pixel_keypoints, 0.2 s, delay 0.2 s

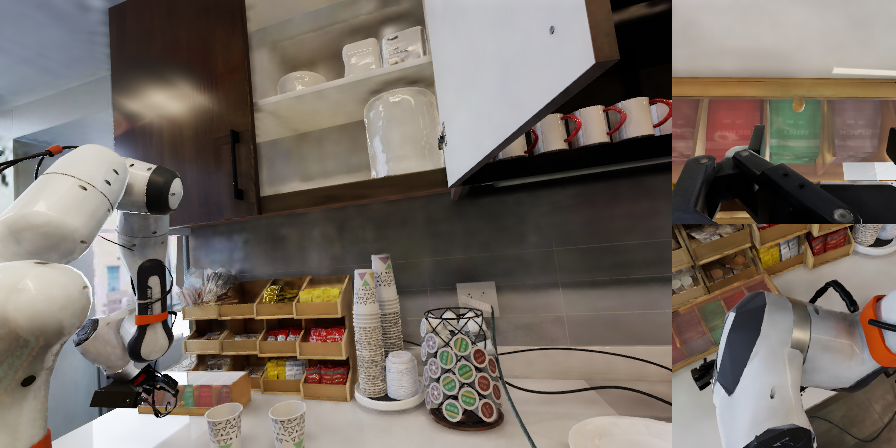R -517 511 989, 23 76 61, -96 10 24, 88. Camera 469, -10 -99 8

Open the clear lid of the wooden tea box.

R308728496347755500319755497
